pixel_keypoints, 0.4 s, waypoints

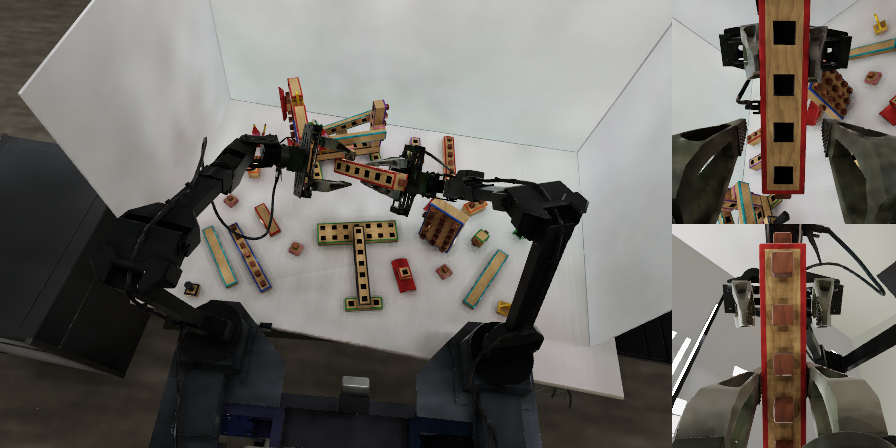R 68 -103 814, -91 -10 -39, -19 96 19, 31. L 26 -116 842, 92 10 38, -18 96 19, 56. Camera 996, 1 -50 -87

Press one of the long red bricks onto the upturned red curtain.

R582435496534416498532430491 L462403500513441498519392499
